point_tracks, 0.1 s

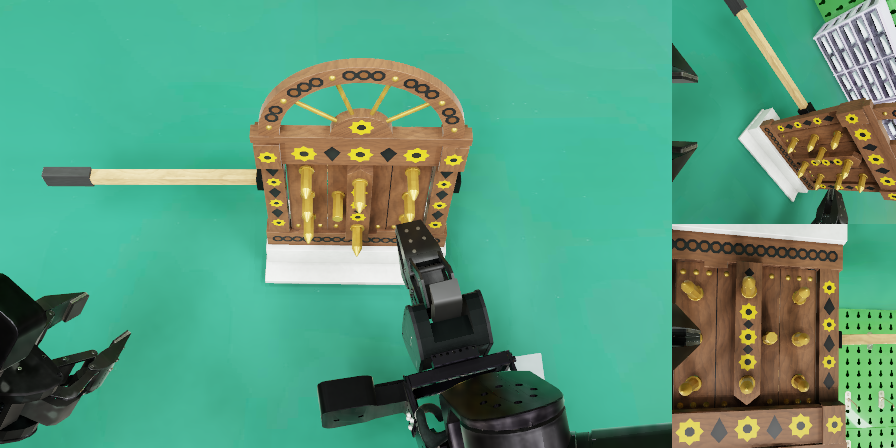R 75 12 792, -25 -84 49, 0 -51 -86, 0. L -211 90 697, 42 -32 85, 75 64 -13, 45. Camera 832, 0 -50 -86
0: (449.4, 345.9, 0.733)
1: (410.6, 241.1, 0.801)
2: (412.2, 231.1, 0.783)
10: (-13.0, 396.3, 0.595)
11: (122.1, 351.4, 0.693)
12: (69.3, 302.6, 0.701)

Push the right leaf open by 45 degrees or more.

0: (444.3, 341.9, 0.734)
1: (406.1, 237.4, 0.802)
2: (407.7, 227.4, 0.785)
10: (-13.1, 395.9, 0.595)
11: (121.9, 351.1, 0.693)
12: (69.1, 302.3, 0.701)
